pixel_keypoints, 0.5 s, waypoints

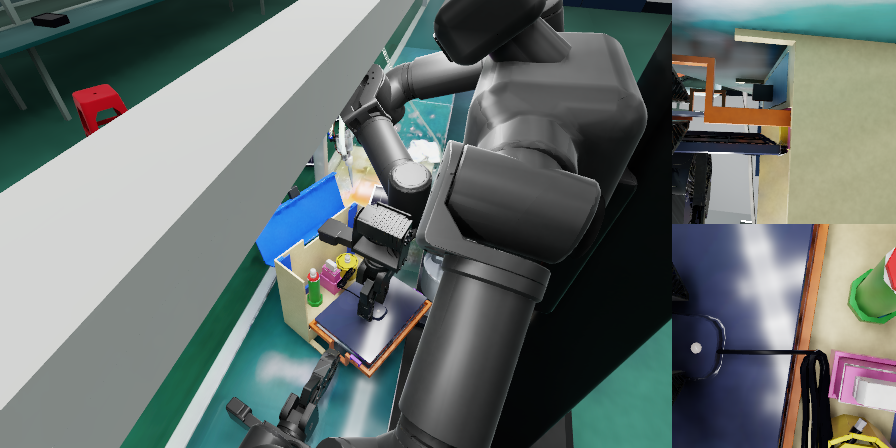R 82 179 819, -1 72 69, 55 -57 61, 45. L -7 275 773, 45 -59 67, -2 -76 -65, 13. Camera 788, 0 -73 -69

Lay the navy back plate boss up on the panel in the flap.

R542575510532638515542614503 L467779500496691497497706503
